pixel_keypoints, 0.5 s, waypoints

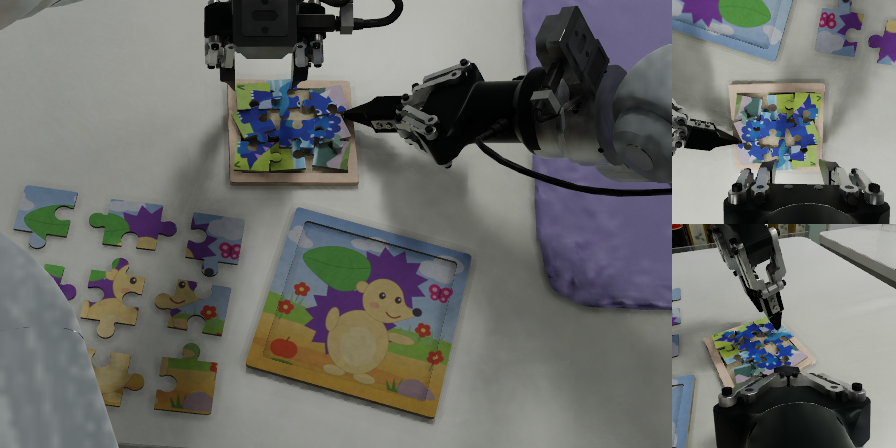R 14 -94 1049, -81 -4 59, 41 -75 52, 0. L -62 -120 1031, -7 33 94, -100 2 -8, 47. Camera 851, 11 -52 -85

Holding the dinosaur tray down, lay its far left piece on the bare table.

R637337501512353501522329501 L425205514381306512464304513
